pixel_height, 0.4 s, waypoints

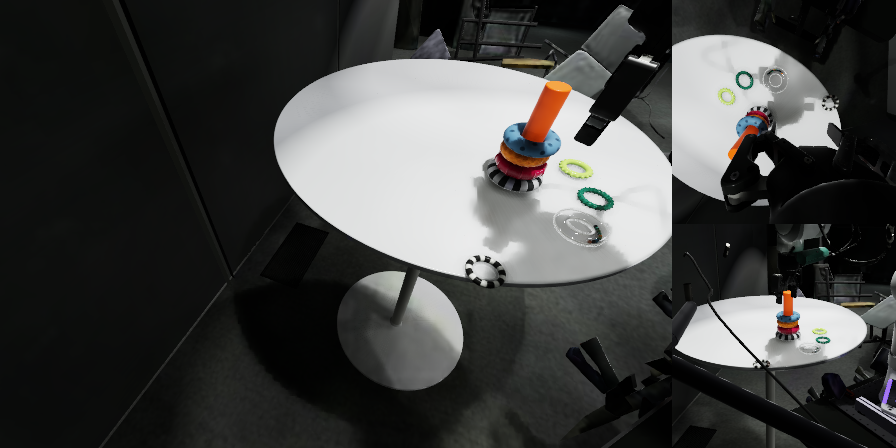R 337 219 379, -4 100 6, -70 2 -71, 86. Camera 423, 0 73 68, 100 -1 0

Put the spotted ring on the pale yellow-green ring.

R567180167500503497500
